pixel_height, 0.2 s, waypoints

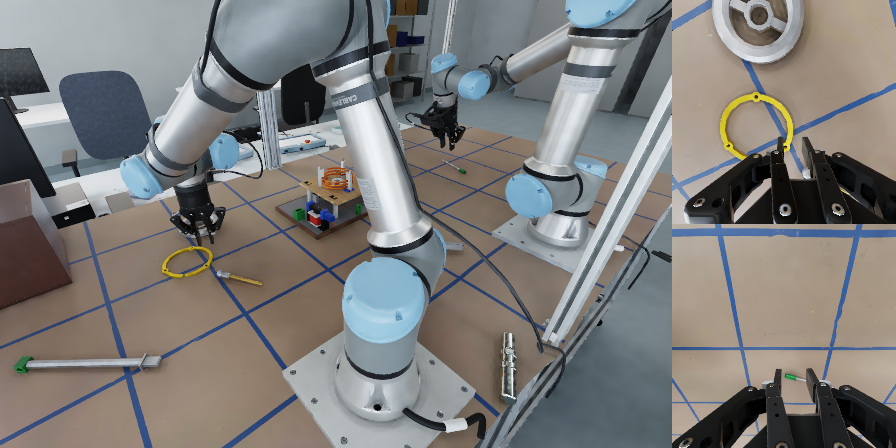R 411 422 1193, 26 94 22, -64 0 76, 34. L -359 512 728, 0 100 0, 97 0 23, 27. Camera 579, -1 54 84, 100 1 0

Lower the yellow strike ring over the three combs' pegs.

R447146157500500500499 L207245048500500500501
